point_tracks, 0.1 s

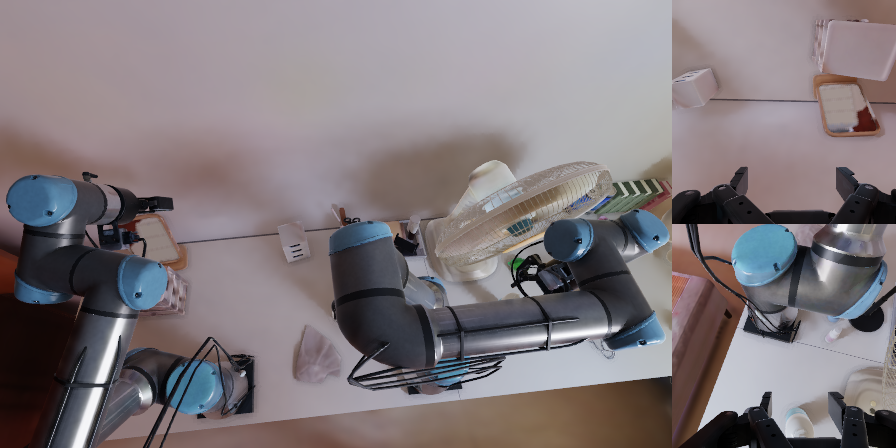R 470 181 827, -24 56 79, -36 -81 46, 60. L -441 -37 788, -3 -1 100, -99 12 -3, 88. Camera 1099, -2 -49 -87
0: (561.6, 275.5, 0.731)
1: (534.3, 311.3, 0.808)
2: (514.3, 282.2, 0.845)
10: (119.5, 206.0, 0.668)
11: (127.9, 211.1, 0.787)
12: (173.5, 205.9, 0.790)

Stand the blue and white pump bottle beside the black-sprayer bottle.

0: (577.1, 271.3, 0.764)
1: (546.9, 304.0, 0.845)
2: (532.8, 274.8, 0.884)
